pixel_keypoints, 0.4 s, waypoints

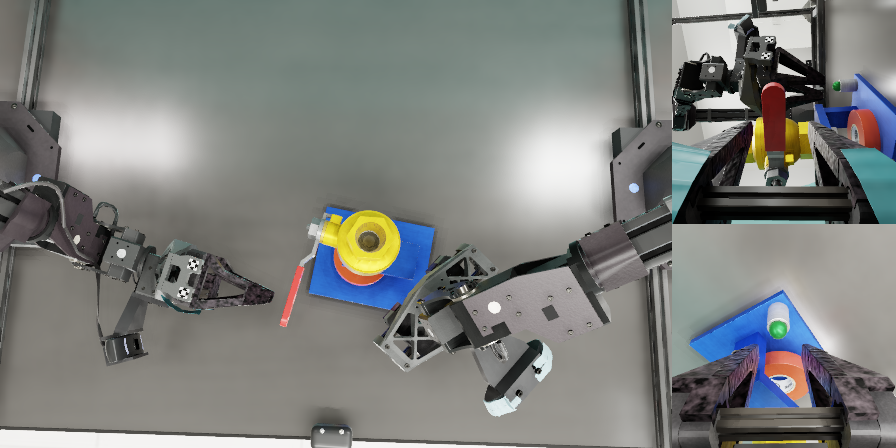R 99 96 736, -13 7 99, -68 72 -14, 34. L -86 83 683, 95 30 -2, -1 11 99, 43. Camera 811, 1 -18 -98

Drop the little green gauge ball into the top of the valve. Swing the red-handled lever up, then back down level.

R608627538592596531567639533 L346584488449629489445627482
